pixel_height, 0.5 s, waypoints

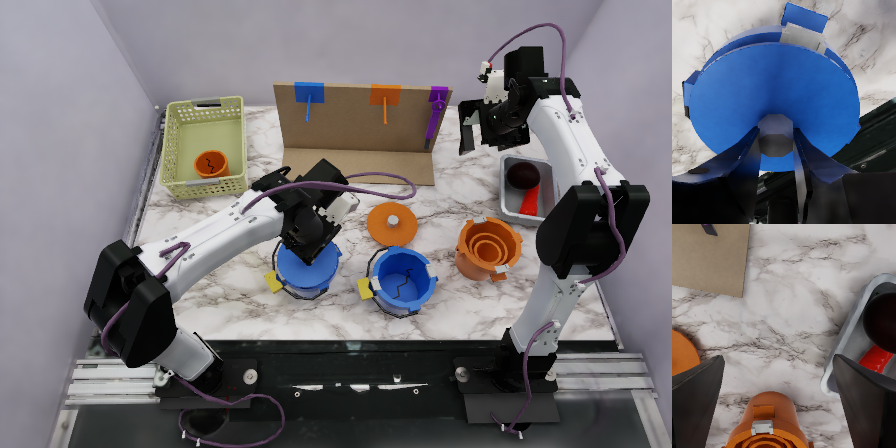R 332 666 579, -7 86 50, 99 0 14, 89. L -59 718 332, 16 96 21, 75 2 -66, 26. Camera 852, 0 87 49, 100 0 0

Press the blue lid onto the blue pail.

R482145186500500500501 L303266101482500515474
